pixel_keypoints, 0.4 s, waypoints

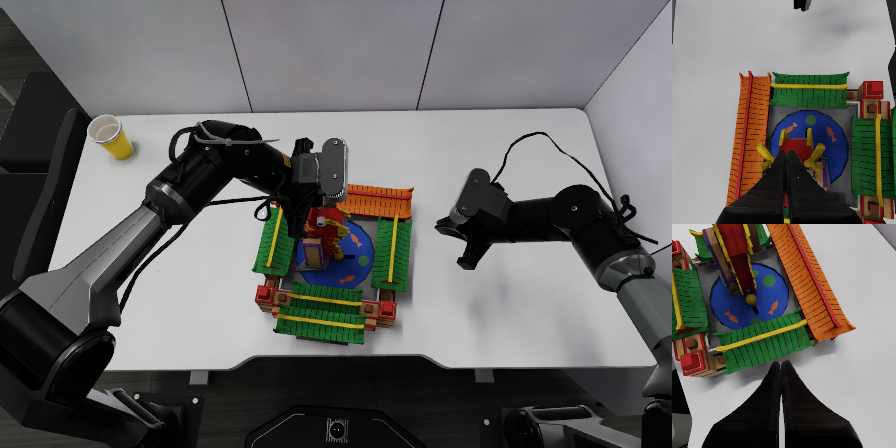R 176 5 705, -56 6 82, 44 -82 37, 0. L -13 -35 675, 50 24 83, -5 97 -24, 0. Camera 852, -2 -42 -91

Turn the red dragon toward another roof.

R674497502606513502610498502 L453434510497479508498461508
